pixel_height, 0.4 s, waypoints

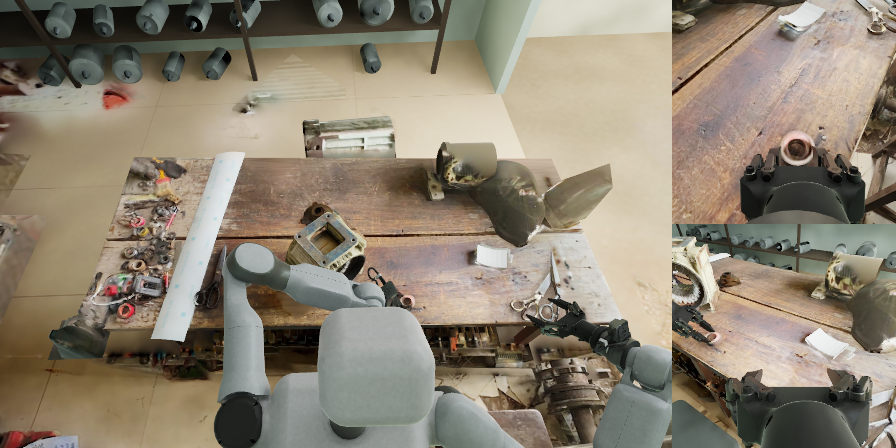R 560 1089 409, -41 60 68, 85 -1 53, 89. L 208 1259 498, 53 79 33, 52 0 -85, 45. Camera 1285, -2 84 55, 100 3 0

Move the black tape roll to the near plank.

L406302023500500500455
